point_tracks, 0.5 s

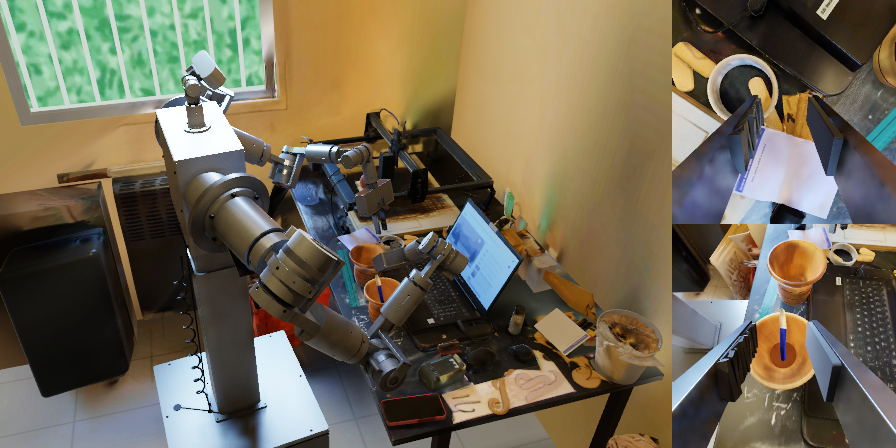R 163 125 1801, -25 26 93, 93 -21 31, 35. L 168 17 2198, 21 91 34, -63 40 -66, 32. Camera 1356, 0 -83 -56
0: (404.0, 256.9, 1.689)
1: (381.6, 267.3, 1.793)
2: (398.0, 263.1, 1.810)
10: (375.1, 198.6, 2.156)
11: (377.2, 231.5, 2.180)
12: (385.3, 225.9, 2.215)

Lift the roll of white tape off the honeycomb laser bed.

0: (404.0, 257.0, 1.690)
1: (381.5, 267.3, 1.793)
2: (398.0, 263.1, 1.810)
10: (376.3, 200.2, 2.170)
11: (378.4, 232.7, 2.198)
12: (387.1, 226.9, 2.229)
